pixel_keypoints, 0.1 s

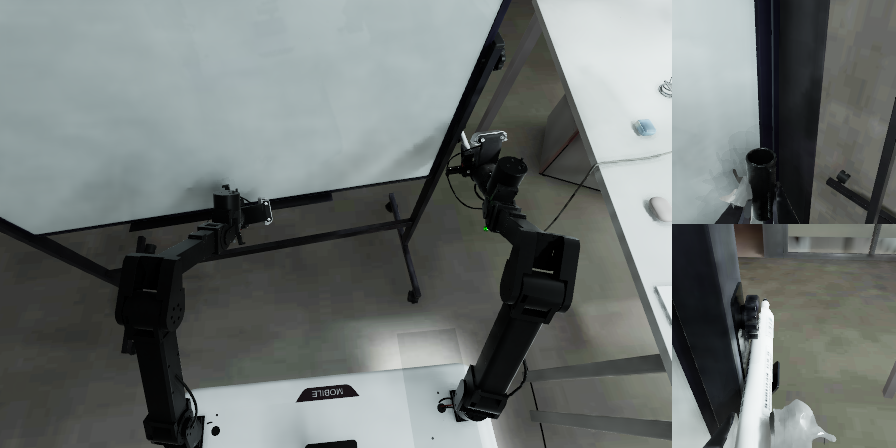R 344 -200 920, -17 -76 63, 98 -16 7, 15. L -288 -45 1026, -12 -30 95, 13 94 32, 13. Camera 865, -2 -44 -90

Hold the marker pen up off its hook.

R650432500627387500634385499 L396495495403482494401472498
